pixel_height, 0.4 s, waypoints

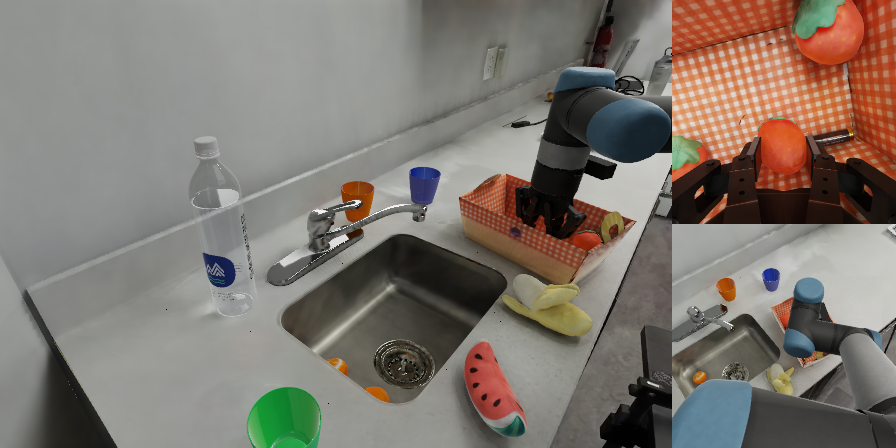R 378 401 616, 0 100 -1, 38 0 -93, 36. Camera 457, -1 51 86, 100 1 0

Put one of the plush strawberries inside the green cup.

R550192154500499500464
